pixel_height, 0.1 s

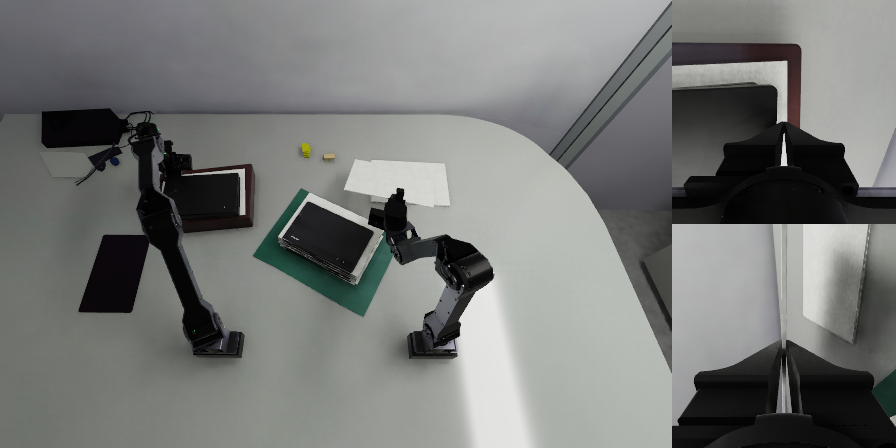R 188 879 610, 9 32 94, -7 95 -32, 3. L -513 936 738, -4 92 40, -12 -40 91, 0. Camera 1028, 1 86 50, 100 -1 0

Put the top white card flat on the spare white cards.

R408189129498493501497 L182176094500501500500
